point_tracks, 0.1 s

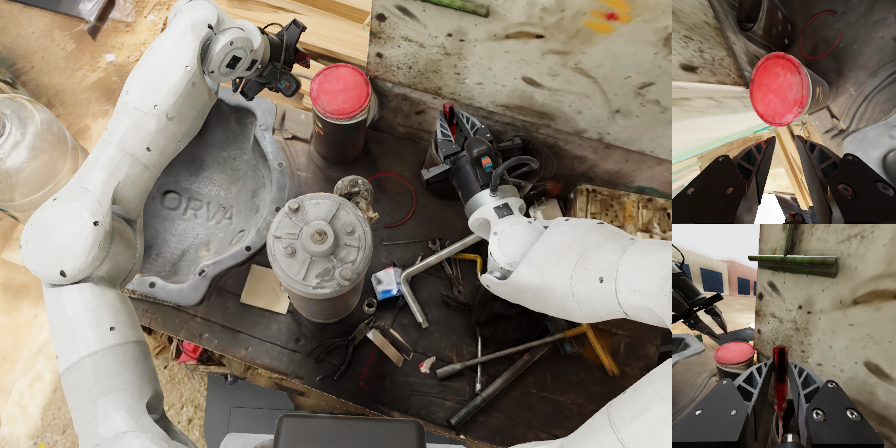R 175 -159 852, -26 -83 49, 94 -33 -6, 16. L -65 -265 960, 41 -6 91, -64 69 33, 24. Camera 1060, 0 -32 -95
0: (480.9, 182.1, 0.793)
1: (439.1, 124.0, 0.853)
2: (461.8, 115.9, 0.851)
10: (261.7, 55.0, 0.850)
11: (290.5, 80.3, 0.967)
12: (306.5, 60.1, 0.952)

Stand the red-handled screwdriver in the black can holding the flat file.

0: (476.6, 172.0, 0.806)
1: (450.7, 108.4, 0.861)
2: (463.5, 106.2, 0.861)
10: (261.5, 55.1, 0.850)
11: (290.1, 80.8, 0.967)
12: (306.6, 59.8, 0.952)
